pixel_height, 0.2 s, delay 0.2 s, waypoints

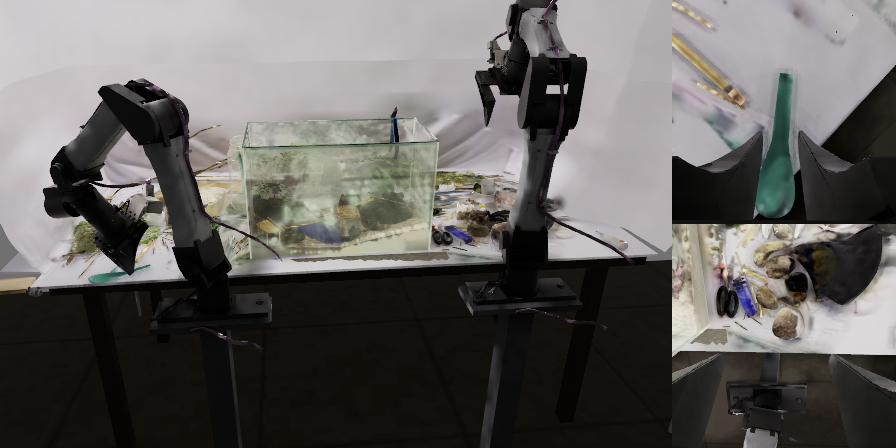R 393 278 1231, -6 88 46, 99 1 11, 87. L -462 558 1040, 36 87 34, 70 -1 -72, 29. Camera 578, 0 40 91, 100 0 0

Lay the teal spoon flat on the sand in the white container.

R505119301 L129268013500500499499
